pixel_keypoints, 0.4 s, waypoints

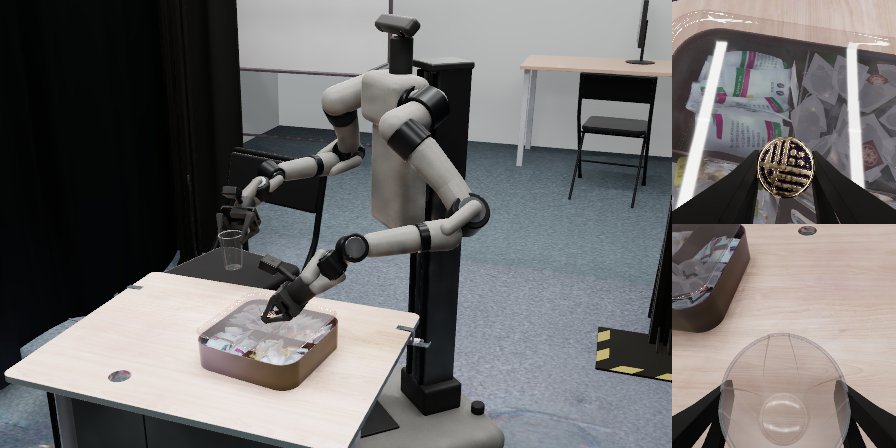R -281 41 1983, -23 75 -62, -95 -5 30, 63. L -151 206 1674, -70 56 43, 29 -33 90, 32. Base. Camera 869, 0 -94 -34

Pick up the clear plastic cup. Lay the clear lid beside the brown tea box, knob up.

R400449501400493496375495496 L470582496437618493430630497 B500500500
